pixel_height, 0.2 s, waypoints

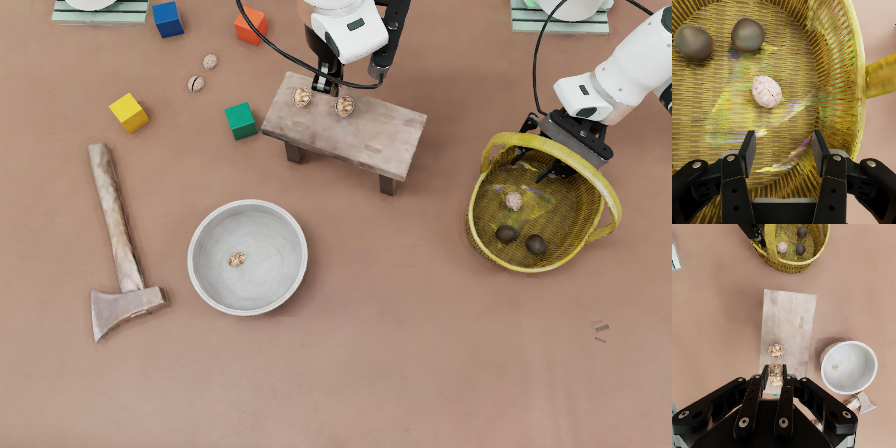R -8 756 479, 0 100 0, -28 0 -96, 26. L 358 972 427, -38 89 -25, -81 -19 56, 55. Camera 1033, -1 95 31, 100 1 0

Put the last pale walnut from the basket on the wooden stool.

R334083277500500500474 L536175071497494501500
